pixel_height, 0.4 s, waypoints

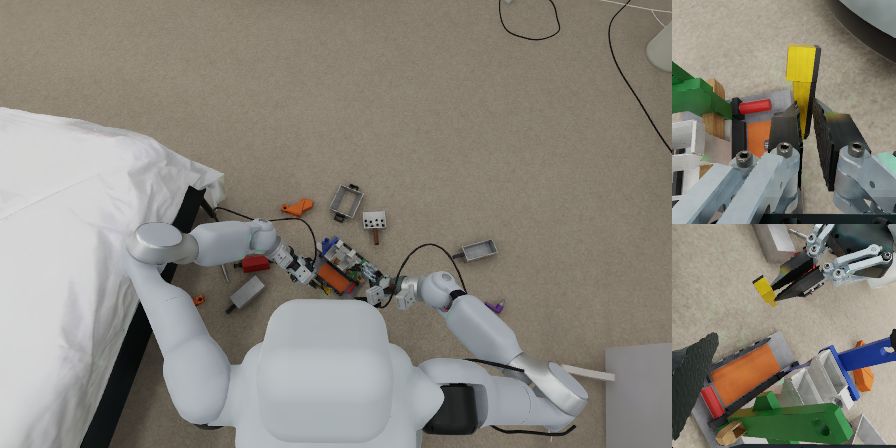R 45 1258 257, -82 55 17, -22 -57 79, 100. L -44 1335 264, 62 69 -38, -68 23 -70, 11. Camera 1495, 0 94 34, 100 0 0

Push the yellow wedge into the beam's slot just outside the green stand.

R346285237511484494501 L324285161500502498489
